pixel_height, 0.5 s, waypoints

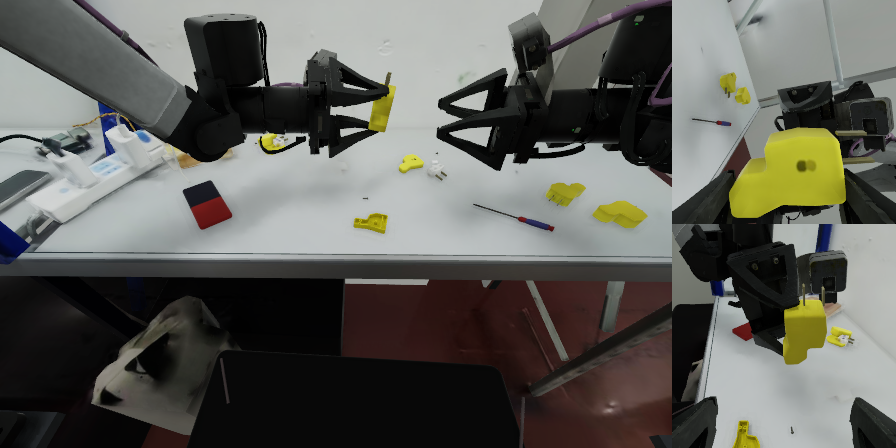R 140 163 338, -96 12 27, 27 -5 96, 68. L 49 166 368, 99 6 9, 7 -97 -24, 53. Camera 338, -1 72 69, 100 2 0

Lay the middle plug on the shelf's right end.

R437102192508502512501 L379107181500504488490
